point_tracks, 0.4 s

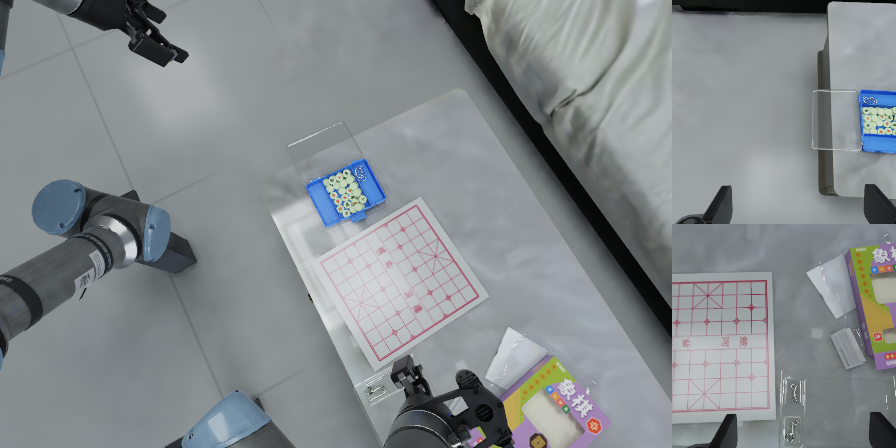R 149 265 604, 30 9 95, 49 84 -24, 88. L -271 -312 656, 42 -2 91, 50 84 -21, 88. Camera 984, 0 -24 -97
0: (426.4, 426.4, 0.490)
1: (413.6, 363.3, 0.617)
2: (452.0, 428.7, 0.591)
10: (106.5, 2.8, 0.547)
11: (187.9, 62.5, 0.644)
12: (161.8, 15.1, 0.667)

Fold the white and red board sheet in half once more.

0: (454.0, 354.5, 0.648)
1: (429.0, 321.1, 0.777)
2: (460.4, 370.6, 0.753)
